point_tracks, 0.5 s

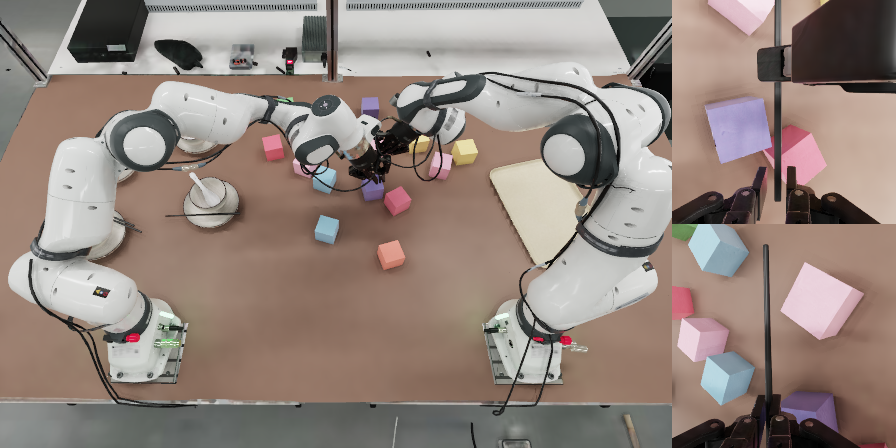R 134 -221 1222, -54 39 75, 84 24 49, 6. L 133 -138 1179, 45 40 80, 89 -21 -40, 17. Camera 1119, 0 -45 -89
0: (403.8, 133.3, 1.132)
1: (375.1, 153.1, 1.216)
2: (381.5, 155.8, 1.228)
10: (364.1, 157.8, 1.083)
11: (385.2, 177.3, 1.172)
12: (373.9, 180.4, 1.186)

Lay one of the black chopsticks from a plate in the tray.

0: (414.0, 135.0, 1.129)
1: (386.2, 155.9, 1.215)
2: (391.2, 157.7, 1.224)
10: (351.1, 155.5, 1.058)
11: (378.6, 171.5, 1.145)
12: (354.4, 180.3, 1.171)
